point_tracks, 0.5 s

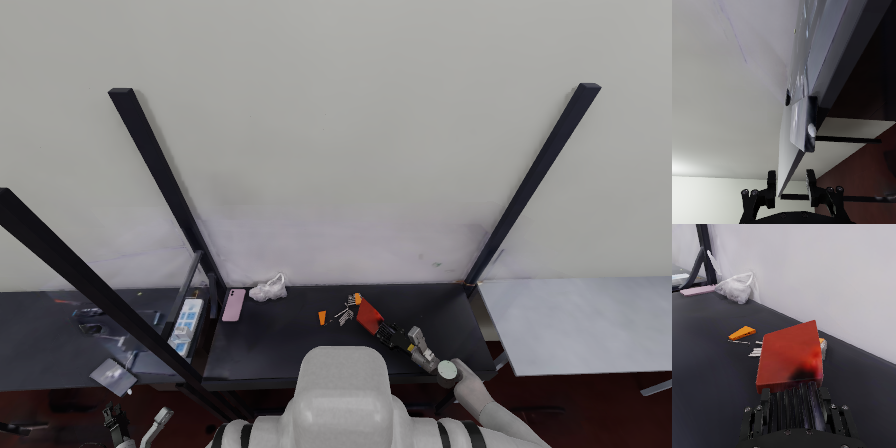R 193 417 1132, -70 -35 62, 69 -56 47, 52. L -754 626 987, -64 -54 54, 10 65 76, 32. Camera 1174, 0 -69 -72
0: (412.2, 350.1, 1.059)
1: (379.8, 337.8, 1.116)
2: (391.0, 324.4, 1.149)
10: (122.6, 441.7, 0.922)
11: (119.1, 409.5, 1.007)
12: (108.7, 406.9, 0.967)

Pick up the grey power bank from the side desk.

0: (442.5, 354.4, 1.053)
1: (418.2, 330.4, 1.140)
2: (424.8, 326.9, 1.149)
10: (129.8, 437.3, 0.947)
11: (126.7, 405.4, 1.033)
12: (118.8, 401.6, 0.995)
